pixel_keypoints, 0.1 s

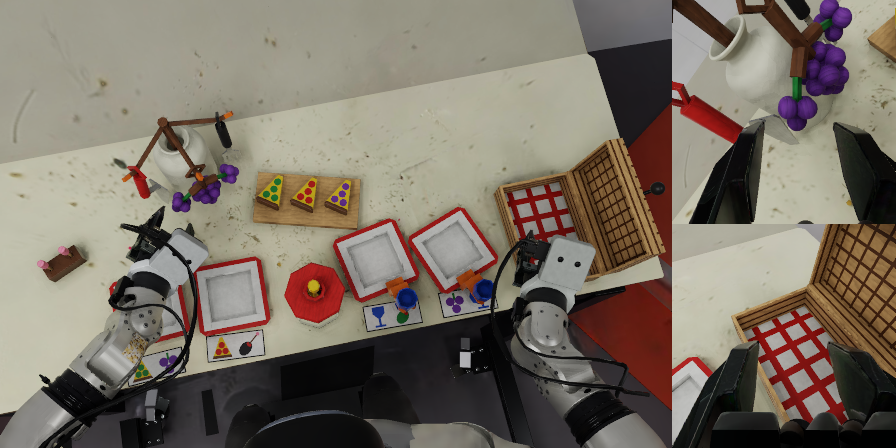R 285 24 847, 26 -68 68, 96 28 -8, 41. L -220 -4 862, 12 -75 65, 70 53 48, 39. Camera 935, 0 -29 -96

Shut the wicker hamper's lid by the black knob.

R736586453717470454767494452 L313604500359514501321478499
